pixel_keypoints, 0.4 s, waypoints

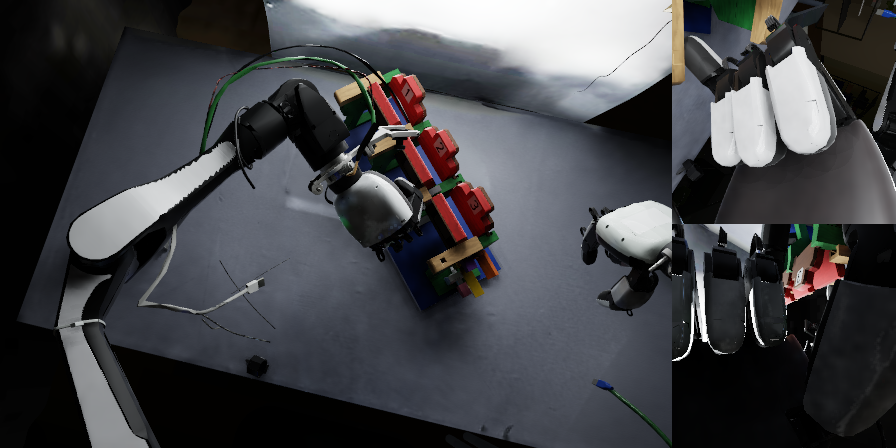R 371 74 790, -55 48 69, 16 86 -48, 44, tips 43 108 72, 47 38 78, 26 78 11, 41 75 -2, 54 74 -18. L 89 -21 863, 4 26 96, 47 85 -25, 20, tips 40 -94 74, 40 -47 77, 23 -72 15, 36 -75 1, 52 -72 -12. Camera 985, 0 -24 -97

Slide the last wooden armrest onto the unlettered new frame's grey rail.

R840519500749544502769612498t500499500i500501500m500500500 L575436503572481506566465500t500500500i500500500
